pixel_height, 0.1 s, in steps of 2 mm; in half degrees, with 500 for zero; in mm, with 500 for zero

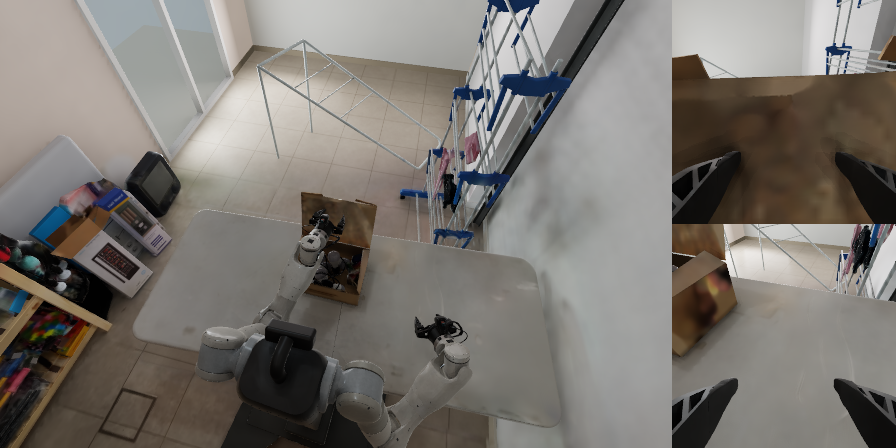R 355 1240 419, -12 60 79, 99 1 14, 82. L -11 1129 844, 37 27 89, 92 2 -39, 82. Camera 1412, 0 82 58, 100 0 0

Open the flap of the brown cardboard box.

L334214140498500500500
